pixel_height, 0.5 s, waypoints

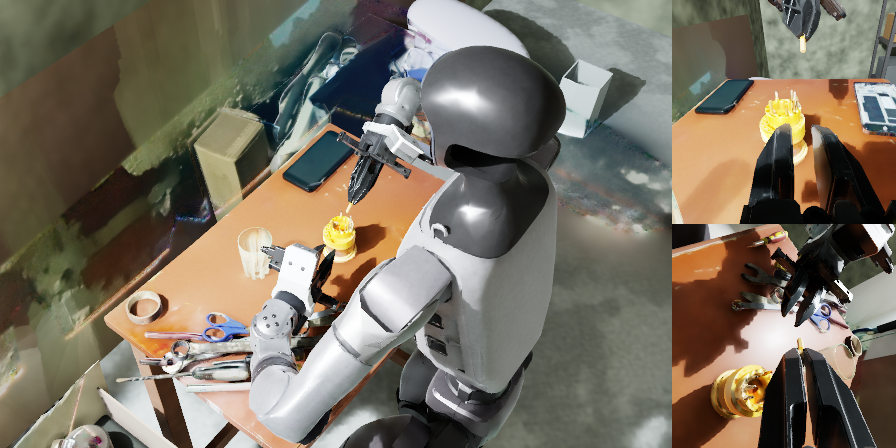R 21 912 851, -43 47 -77, -75 -66 2, 3. L -22 961 783, 46 7 89, 88 9 -46, 12. Camera 1049, -1 75 66, 100 1 0

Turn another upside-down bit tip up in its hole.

R352189138526492492497 L332250070481489497499
